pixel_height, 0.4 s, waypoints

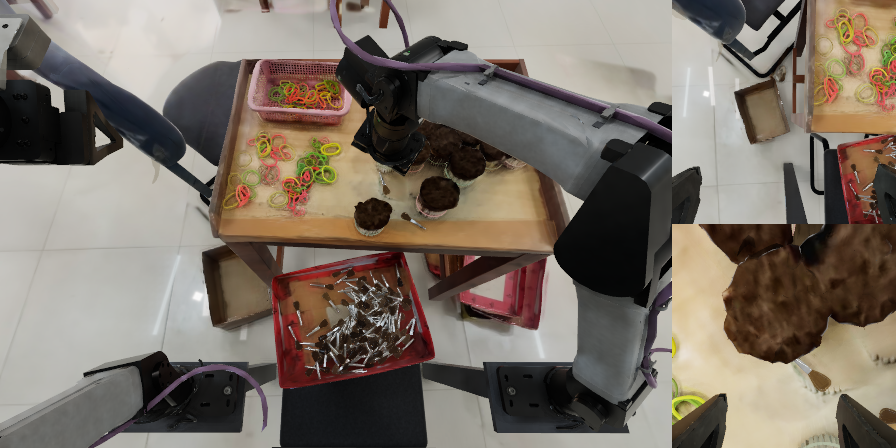R 93 491 345, 8 96 27, 83 9 -55, 56. L -296 280 217, 2 89 45, 100 -2 0, 90. Camera 578, 0 92 38, 100 0 0

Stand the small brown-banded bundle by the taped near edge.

R388144088499551504514 L070141298
